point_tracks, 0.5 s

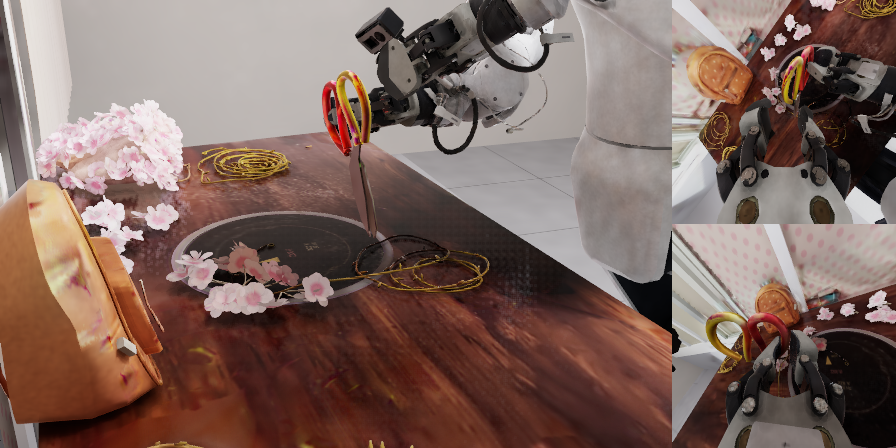R -5 -135 929, -87 21 -44, -43 9 90, 12. L 71 -162 814, -75 44 49, 51 -9 86, 35. Camera 438, 0 -92 -38
0: (409.9, 105.4, 0.982)
1: (337.5, 115.8, 0.915)
2: (327.0, 121.2, 0.944)
10: (490.7, 18.0, 0.756)
11: (409.2, 81.5, 0.838)
12: (387.9, 77.3, 0.791)

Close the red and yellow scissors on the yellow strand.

0: (375.2, 72.7, 1.017)
1: (307.2, 105.2, 0.964)
2: (302.0, 108.2, 0.982)
10: (508.4, -2.7, 0.742)
11: (423.5, 63.2, 0.825)
12: (402.4, 57.8, 0.777)
